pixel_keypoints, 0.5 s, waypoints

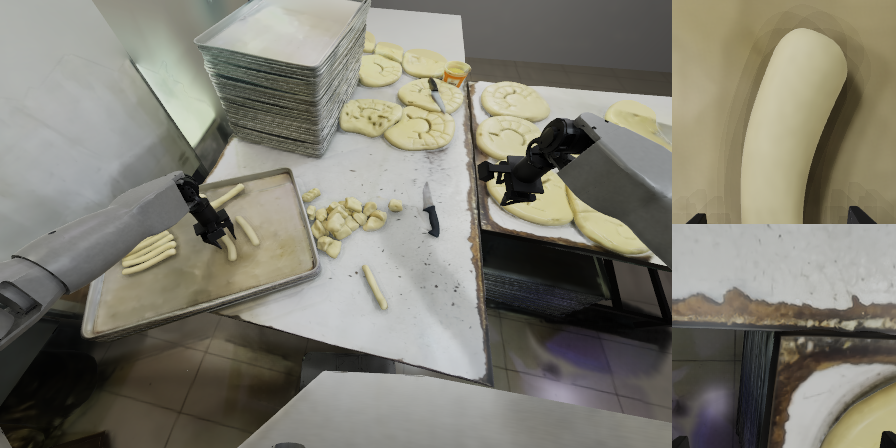R 460 -87 643, 6 38 92, 12 -92 37, 66. L -359 56 768, 25 73 63, -79 53 -31, 50. Base. Head 2 60. Camera 765, 0 -50 -87

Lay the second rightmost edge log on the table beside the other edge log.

R697413501668475498663432503 L366478465377532464400512470 B500500500 E499500
